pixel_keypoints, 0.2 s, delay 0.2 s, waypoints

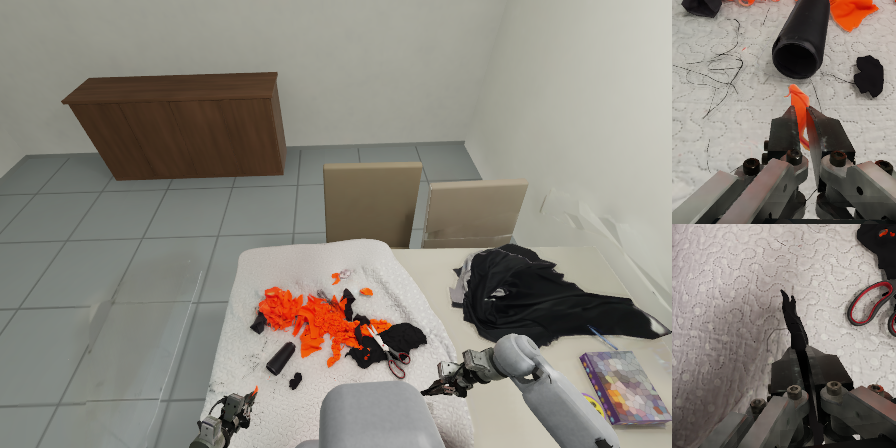R 283 495 982, -52 60 61, -3 -73 69, 9. L -258 536 1044, 29 -15 94, 94 24 -25, 8. Camera 1202, -2 -69 -72

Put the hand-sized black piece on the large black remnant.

R627726503598750506596740500 L398789502423752503418748501
